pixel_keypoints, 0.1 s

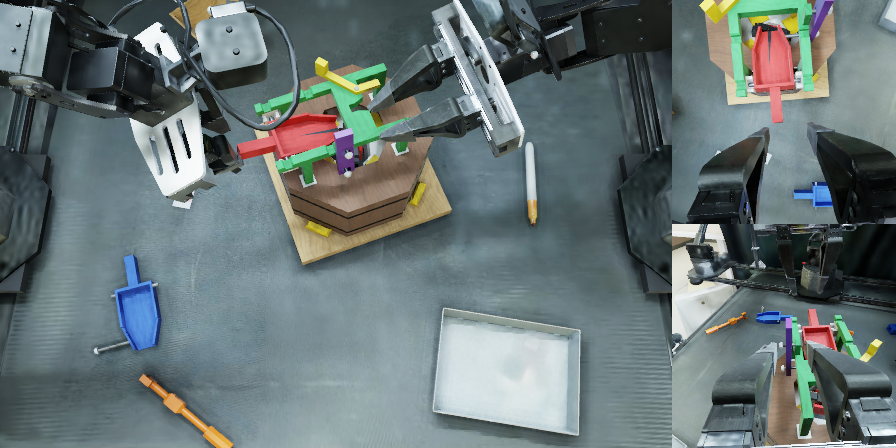R 47 -102 563, -92 38 10, -33 -89 31, 25. L -109 -80 578, 43 14 89, 32 90 -30, 34. Camera 722, 0 -33 -94

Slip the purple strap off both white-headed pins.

R663275509558383509539320512 L308315524401411518384339521
